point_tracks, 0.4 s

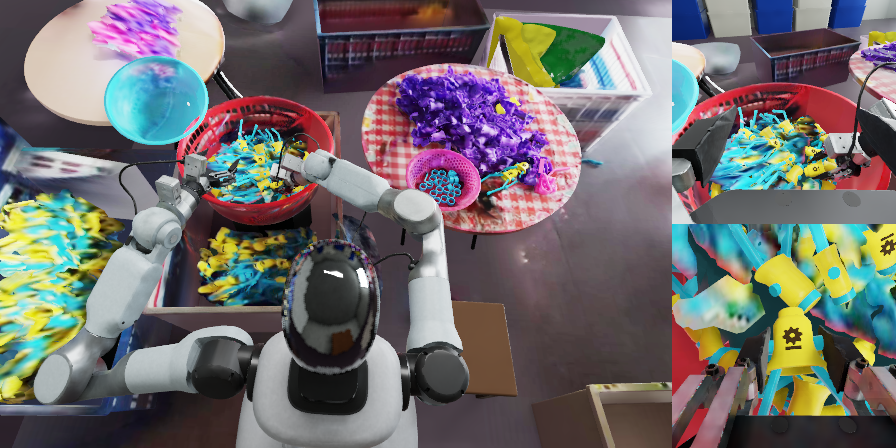R -212 -139 1350, -56 9 82, 21 -94 26, 39. L -310 -192 1038, 31 -69 66, 95 30 -12, 92. Camera 1044, 2 -47 -88
0: (292.4, 178.7, 1.251)
1: (274.6, 192.8, 1.342)
2: (278.8, 177.7, 1.357)
10: (199.6, 181.0, 0.959)
11: (242.0, 160.0, 1.031)
12: (204.9, 148.6, 1.045)

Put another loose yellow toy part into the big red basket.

0: (292.2, 179.1, 1.253)
1: (273.9, 195.1, 1.342)
2: (279.0, 176.6, 1.361)
